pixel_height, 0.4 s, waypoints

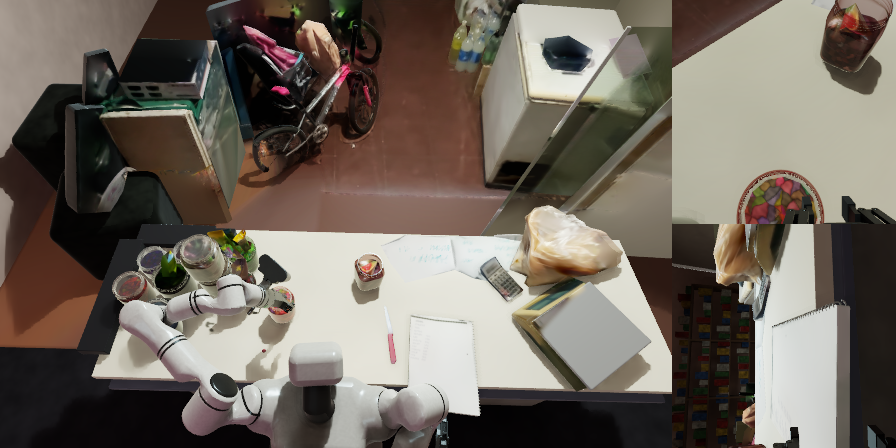R 320 1264 152, 18 28 94, 1 96 -29, 62. L -141 1148 479, 29 91 31, 73 0 -69, 31. Camera 1302, 1 83 56, 100 -1 0

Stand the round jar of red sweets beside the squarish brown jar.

R438422017510505506501 L287302153500500500499
